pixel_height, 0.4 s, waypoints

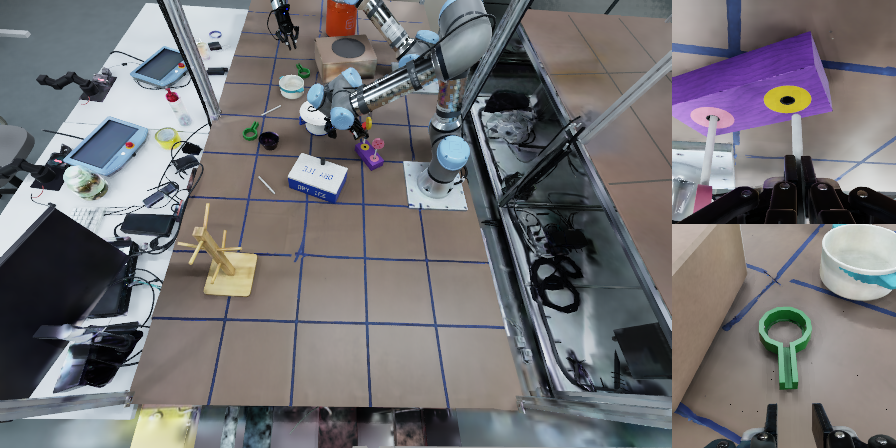R -191 937 1599, 34 70 -63, -88 1 -47, 27. L 176 913 933, 69 71 12, -16 -1 99, 7. Camera 1014, 5 88 47, 100 -5 0

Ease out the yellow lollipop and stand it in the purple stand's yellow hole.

R292047077500500500499 L367137100500499499493
